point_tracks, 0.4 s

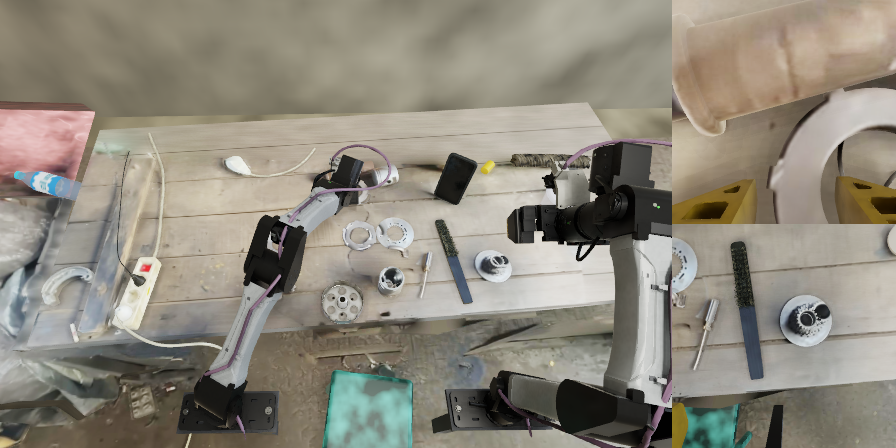R 384 8 682, 1 9 100, 100 -1 -1, 94. L 12 -99 1108, 1 -15 99, 100 -2 -1, 34. Camera 898, -1 -53 -85
0: (587.3, 222.4, 0.562)
1: (512.7, 228.7, 0.682)
2: (574.9, 227.9, 0.681)
10: (340.2, 194.0, 0.989)
11: (349.1, 190.9, 1.108)
12: (331.0, 191.2, 1.108)

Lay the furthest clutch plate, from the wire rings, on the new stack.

0: (587.3, 222.4, 0.562)
1: (512.7, 228.6, 0.682)
2: (574.9, 227.8, 0.681)
10: (340.7, 195.5, 0.995)
11: (343.3, 192.7, 1.113)
12: (336.7, 192.9, 1.113)
